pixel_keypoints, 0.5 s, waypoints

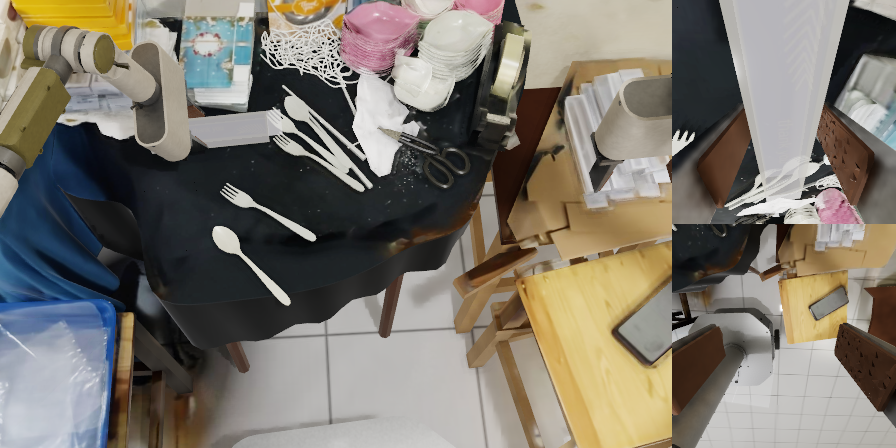R 344 -57 901, -1 40 92, 99 -10 6, 84. L -219 -147 1230, 22 20 95, -13 -97 23, 47. Camera 1119, 0 -41 -91

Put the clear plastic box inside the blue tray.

R841343500754432500841419500 L316291455350305459354361460
